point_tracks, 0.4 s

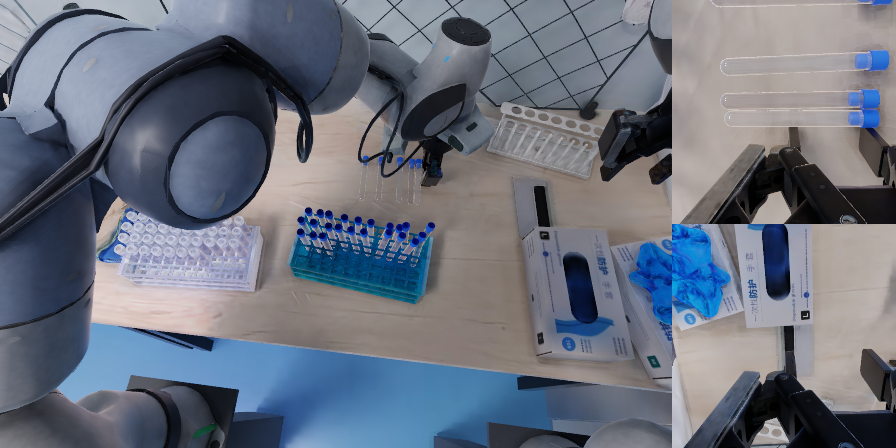R 365 -63 474, 5 43 90, -99 -8 10, 54. L 195 -111 826, 5 44 90, 12 -90 43, 51. Camera 718, -6 -43 -90
0: (713.2, 103.6, 0.366)
1: (664.8, 175.1, 0.470)
2: (600.5, 171.1, 0.477)
10: (437.0, 136.6, 0.719)
11: (427.0, 158.9, 0.842)
12: (426.4, 186.4, 0.811)

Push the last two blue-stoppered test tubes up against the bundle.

0: (713.4, 103.5, 0.366)
1: (665.0, 175.1, 0.470)
2: (600.7, 171.1, 0.477)
10: (410.1, 137.9, 0.716)
11: (404.0, 160.0, 0.839)
12: (402.6, 187.7, 0.809)
